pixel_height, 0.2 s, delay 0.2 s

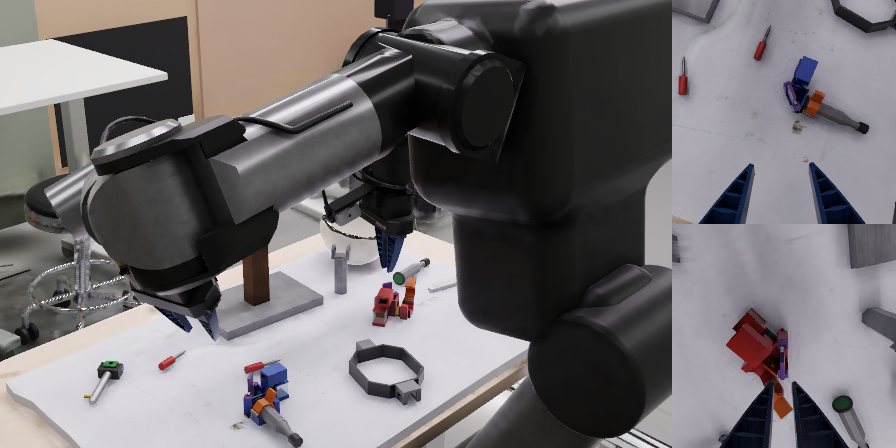R 88 677 1404, 0 100 0, -49 0 87, 13. L -179 599 1042, 25 87 43, 87 0 -49, 39. Camera 768, 0 40 92, 100 0 0

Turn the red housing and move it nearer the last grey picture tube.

R386265095500456501499 L199330169500500500499
